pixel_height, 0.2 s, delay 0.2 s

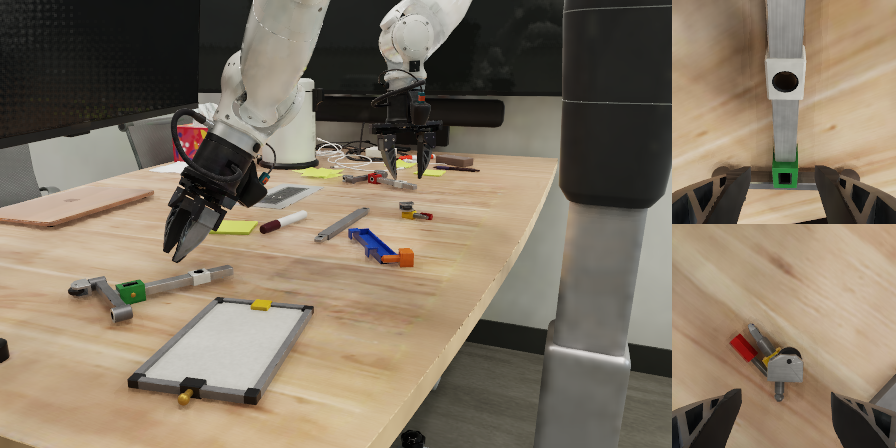R 139 198 1075, 5 100 -7, -96 3 -28, 48. L -220 231 700, -45 83 -33, 59 0 -80, 35. Camera 294, 0 27 96, 100 0 0

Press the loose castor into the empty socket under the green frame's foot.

R406178084504501503499 L169254054500500500499
